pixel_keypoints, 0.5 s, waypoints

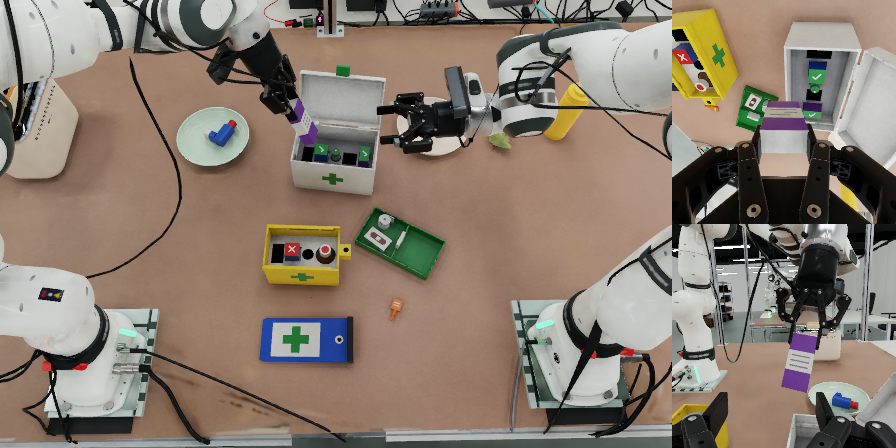R 93 -209 983, -100 8 5, -5 -88 48, 78. L -90 -246 992, 40 58 71, 16 -80 57, 45. Camera 1070, 0 -44 -90

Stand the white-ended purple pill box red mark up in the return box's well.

R590335511535365505533308504 L402278506451324465449335489
